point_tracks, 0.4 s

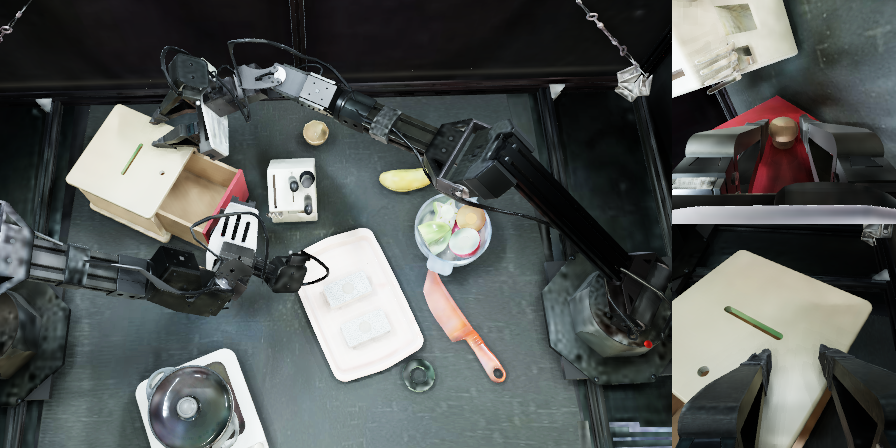R -273 -141 994, -92 28 28, -17 -92 35, 30. L -156 -10 1022, 3 -45 89, -30 85 43, 25. Camera 1007, 1 -36 -93
0: (225.7, 105.9, 0.960)
1: (158.8, 146.2, 0.986)
2: (156.2, 117.7, 1.003)
10: (222.9, 255.0, 0.915)
11: (233.8, 229.8, 1.032)
12: (240.5, 205.5, 1.012)

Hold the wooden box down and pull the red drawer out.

0: (226.7, 109.6, 0.969)
1: (161.8, 150.4, 0.997)
2: (159.0, 122.9, 1.014)
10: (225.6, 255.9, 0.912)
11: (235.6, 236.5, 1.034)
12: (245.5, 200.8, 1.005)
